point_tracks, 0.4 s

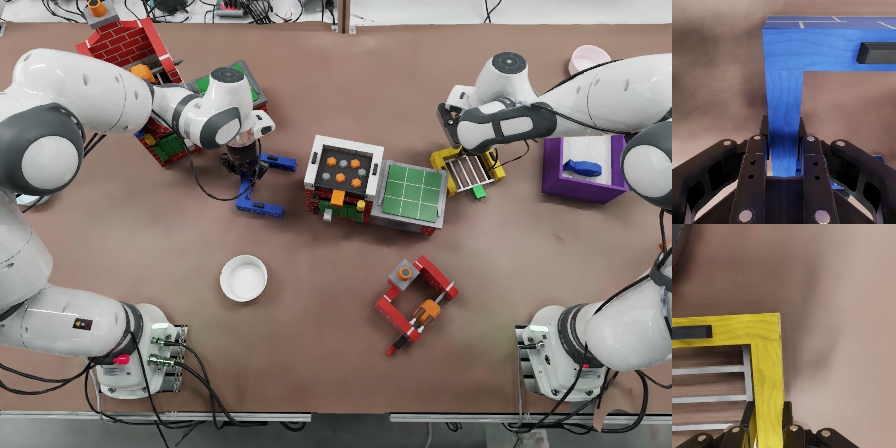R 361 -219 1159, 0 32 95, -31 -90 31, 23. L -249 -121 1139, -6 56 83, 98 19 -6, 23. Camera 1063, 0 -32 -95
0: (474.5, 125.1, 1.045)
1: (464.0, 154.5, 1.152)
2: (457.9, 142.1, 1.166)
10: (242.4, 151.4, 1.040)
11: (255.6, 182.8, 1.138)
12: (240.9, 180.0, 1.141)

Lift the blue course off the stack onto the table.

0: (474.5, 125.1, 1.046)
1: (462.4, 151.2, 1.156)
2: (459.5, 145.3, 1.162)
10: (242.6, 151.5, 1.040)
11: (261.1, 183.9, 1.137)
12: (235.5, 179.0, 1.142)
